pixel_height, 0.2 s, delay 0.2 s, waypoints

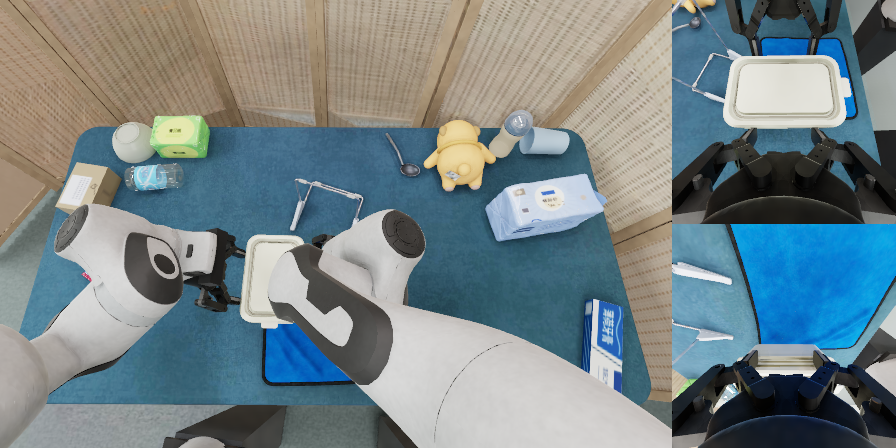R -57 734 157, -44 90 1, -2 0 -100, 85. L -195 730 159, 44 90 0, -2 0 -100, 85. Camera 849, 0 94 35, 100 0 0

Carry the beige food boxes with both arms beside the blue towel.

R350283113500500502500 L291282115499501499500
